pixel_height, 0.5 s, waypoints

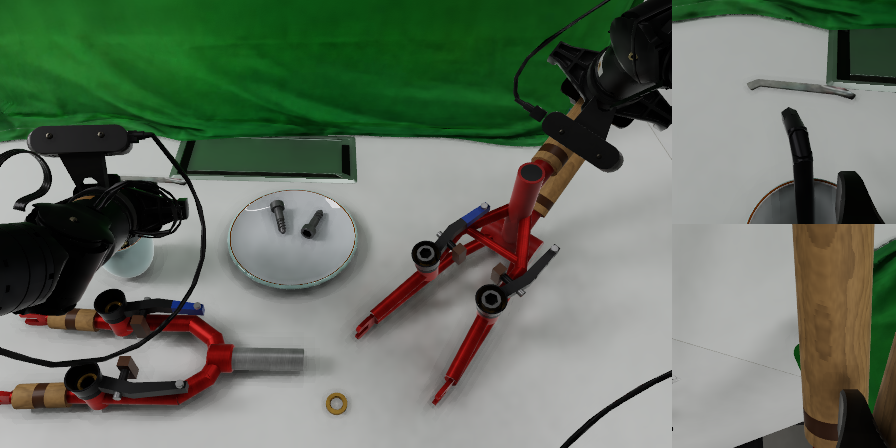R 331 337 510, 28 73 62, -77 -21 60, 33. L -224 410 400, -13 56 82, 99 3 13, 33. Camera 536, 3 75 67, 100 -3 0

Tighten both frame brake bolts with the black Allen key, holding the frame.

R593104199500500500495 L110200122502483497499
